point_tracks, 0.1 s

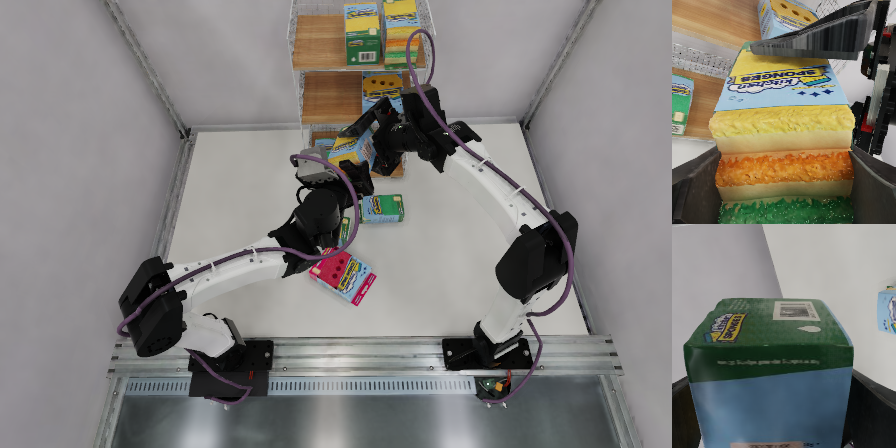R 44 -172 827, -64 -18 75, 49 65 58, 86. L 26 -121 782, 17 -88 45, 85 -11 -52, 70. Camera 939, -4 -49 -87
0: (396.5, 149.0, 0.738)
1: (344.6, 128.4, 0.797)
2: (366.2, 165.0, 0.858)
10: (339.0, 215.9, 0.727)
11: (367.1, 162.8, 0.758)
12: (330.5, 170.7, 0.805)

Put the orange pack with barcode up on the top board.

0: (403.1, 147.7, 0.728)
1: (350.3, 126.7, 0.787)
2: (371.7, 164.0, 0.848)
10: (339.0, 215.9, 0.727)
11: (358.6, 164.6, 0.769)
12: (338.2, 169.0, 0.795)
